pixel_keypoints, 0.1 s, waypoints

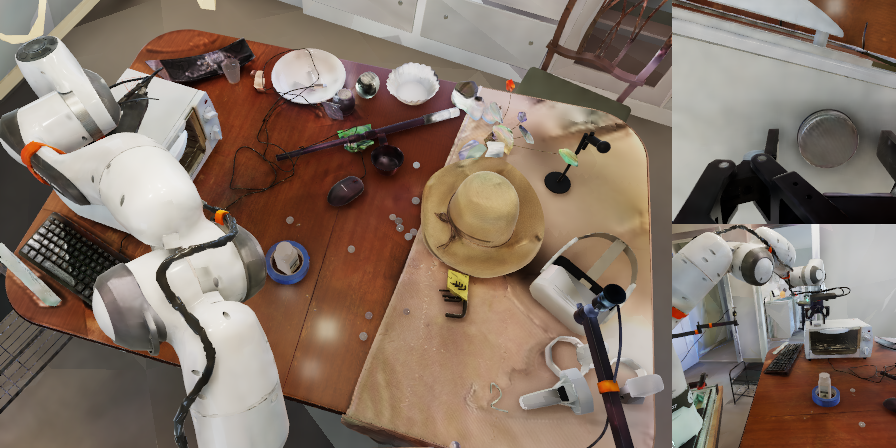R -482 -126 1077, 1 46 89, -14 88 -45, 70. Camera 1114, 0 -46 -89

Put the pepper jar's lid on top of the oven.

R262367497292390499279444495
